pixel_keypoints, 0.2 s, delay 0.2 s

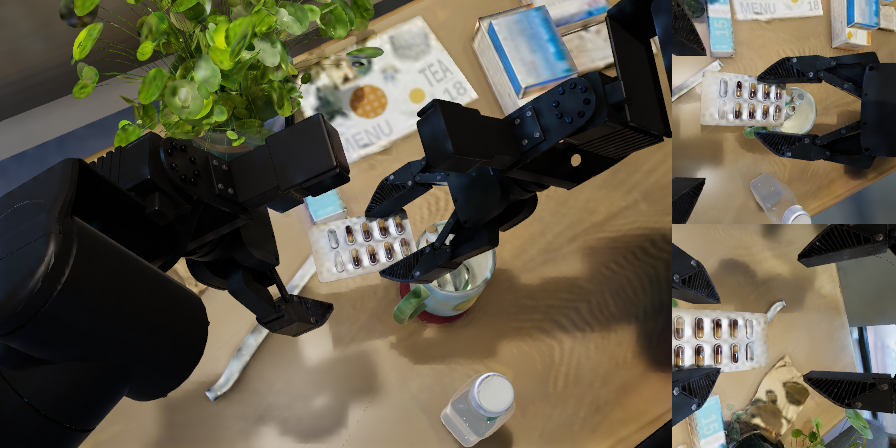R 46 13 752, -63 42 65, -21 -90 37, 59. L -20 33 708, 48 21 85, 26 89 -37, 102. Camera 882, 0 -38 -92

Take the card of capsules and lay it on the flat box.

R677401528582506539582413533 L330548457438684461405485465
